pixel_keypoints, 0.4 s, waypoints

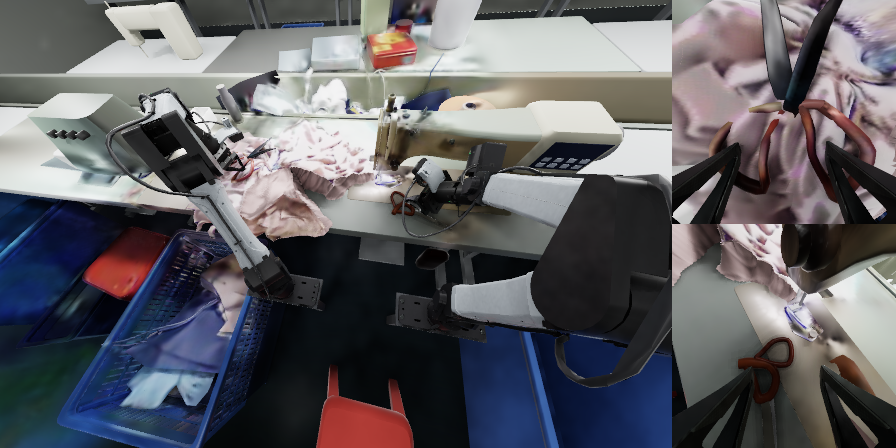R 241 -98 574, -43 -17 89, 60 -79 15, 69. L -368 -228 691, 33 22 92, 69 61 -40, 90. Camera 558, -8 -47 -88

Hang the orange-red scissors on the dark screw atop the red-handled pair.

R612474554568485541582459548 L369378500407418503395398497
